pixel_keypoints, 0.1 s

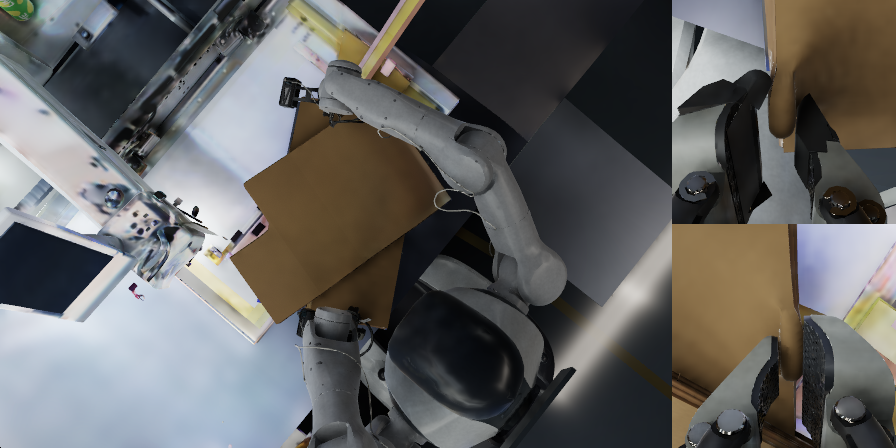R -19 -311 1439, -13 -10 99, 19 -98 -8, 9. L 50 247 1424, 25 9 96, 19 -98 4, 9. Camera 1540, 0 -5 -100

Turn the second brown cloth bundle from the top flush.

R498314517492329516494318516 L510653515522641514520652514
